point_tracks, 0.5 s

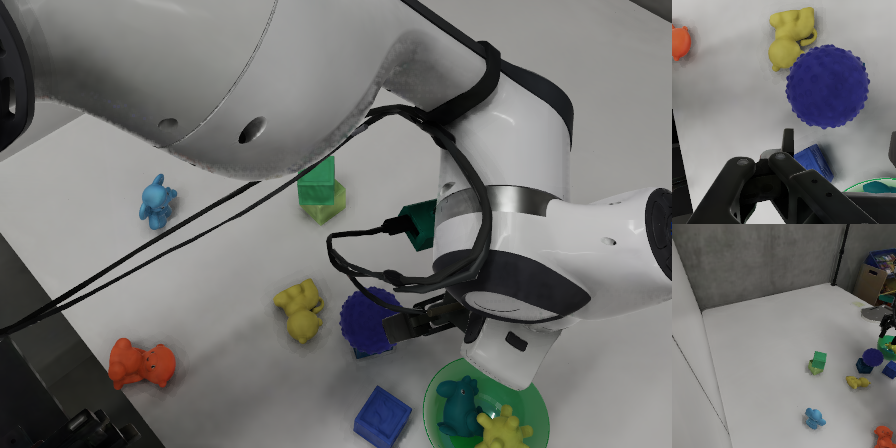R 91 112 711, -41 30 86, 86 -20 48, 70. Camera 831, 0 -54 -84
0: (478.3, 300.9, 0.607)
1: (383.0, 332.3, 0.689)
2: (445.2, 311.2, 0.732)

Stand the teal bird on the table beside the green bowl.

0: (536.0, 328.9, 0.592)
1: (438.3, 364.1, 0.677)
2: (505.1, 351.3, 0.711)
